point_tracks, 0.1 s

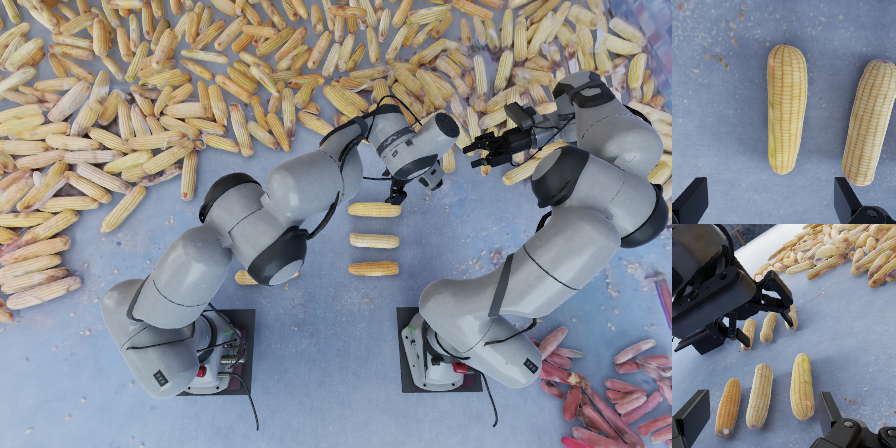R 400 -201 1027, -92 31 24, -3 -66 75, 78. L 160 -111 1075, -26 32 91, 4 95 -32, 88. Camera 1165, 0 -32 -95
0: (509.4, 142.8, 0.999)
1: (473.5, 166.2, 0.990)
2: (463.1, 149.5, 1.064)
10: (402.9, 171.4, 0.966)
11: (387.9, 204.7, 1.058)
12: (384.9, 173.5, 1.093)

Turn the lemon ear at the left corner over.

done
